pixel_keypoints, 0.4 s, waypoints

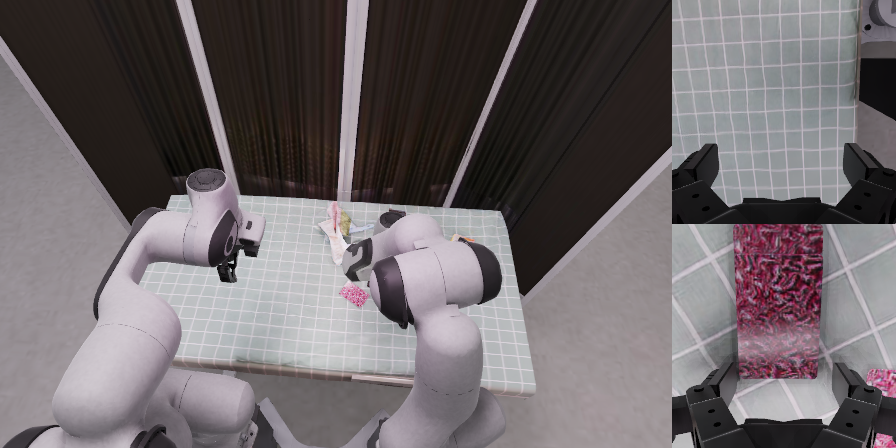R 140 176 1348, -3 57 82, -52 69 -50, 66. L -246 98 1029, -3 55 84, -13 83 -55, 85. Camera 1227, 3 -56 -83

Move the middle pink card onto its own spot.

R547552504550562506535595502
